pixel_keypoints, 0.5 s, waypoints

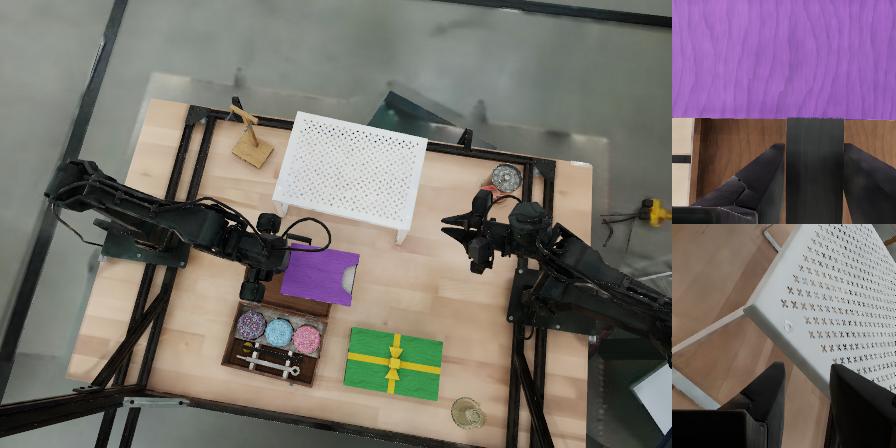R 238 3 974, -81 -20 55, -12 -86 -50, 17. L -130 93 1014, 39 32 86, -19 94 -27, 20. Camera 1147, 0 -27 -96

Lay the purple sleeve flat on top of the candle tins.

R671535469616535485616506491 L393593507424614509426601504
